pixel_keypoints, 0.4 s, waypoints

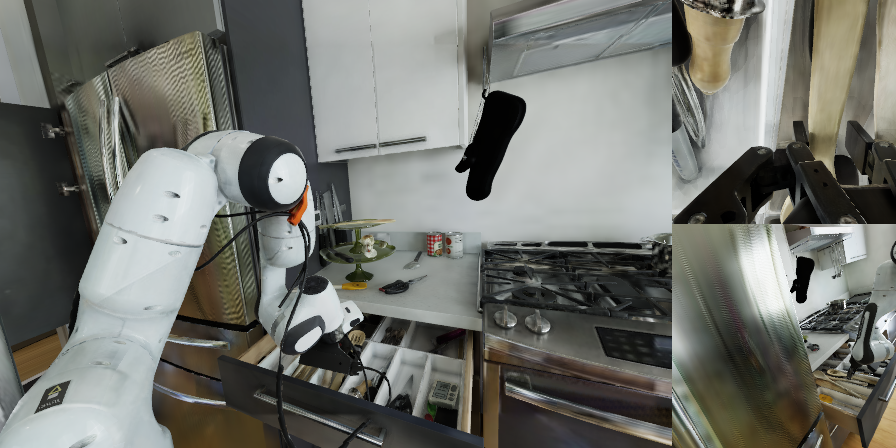R 26 413 819, 24 80 55, -92 1 39, 31. Camera 431, -9 -98 -17

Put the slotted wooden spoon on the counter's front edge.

R500671505513706510507704496
